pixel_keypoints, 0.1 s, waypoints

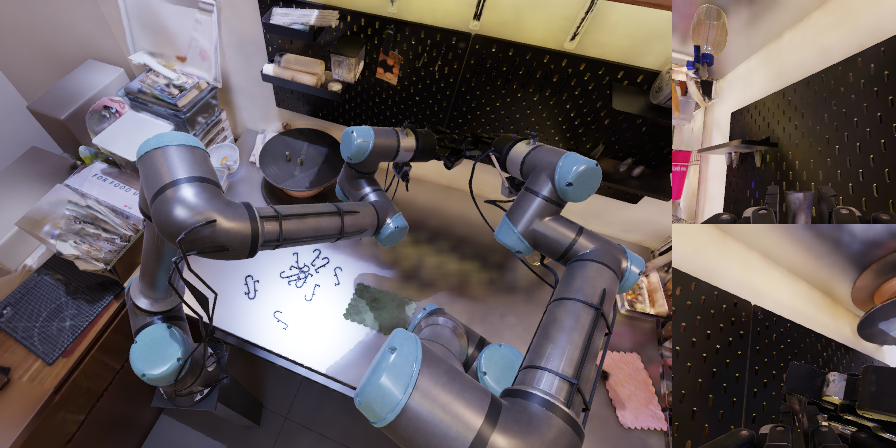R 320 -202 878, -27 -42 87, -95 25 -17, 11. L 316 -189 904, 91 -7 41, -30 -79 53, 31. Camera 1038, 0 -56 -83

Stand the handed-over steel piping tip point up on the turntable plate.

R667392501638373499630376502 L590384500627380490631388508
